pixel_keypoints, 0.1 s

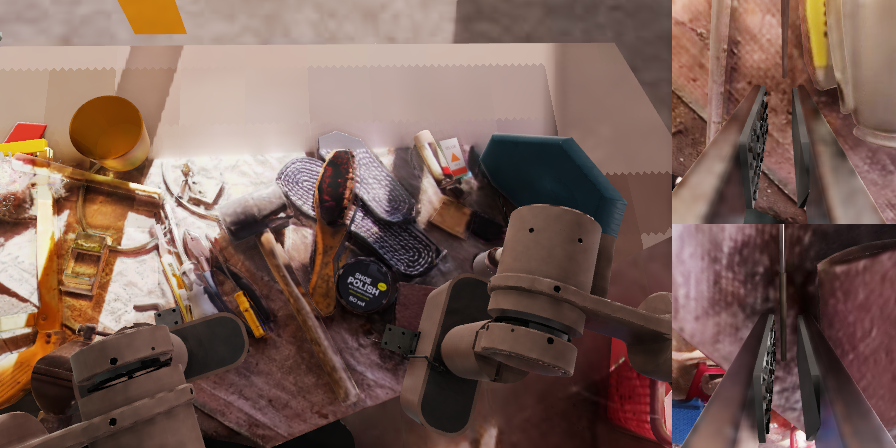R 105 169 625, -6 27 96, 32 -91 27, 10. L -185 176 601, -17 29 94, 93 -26 25, 12. Camera 651, 7 -27 -96

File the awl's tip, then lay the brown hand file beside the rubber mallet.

R605691500577706501583677499 L338700502364697501342709502
